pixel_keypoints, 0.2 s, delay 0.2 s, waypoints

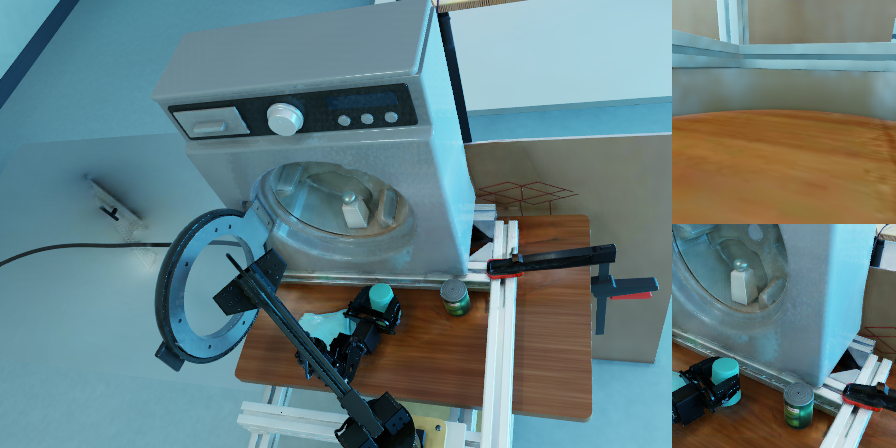R 81 131 1025, 48 -76 42, -82 -22 53, 45. Camera 927, -31 -57 -76

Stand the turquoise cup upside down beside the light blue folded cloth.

R513700499560618501532605496
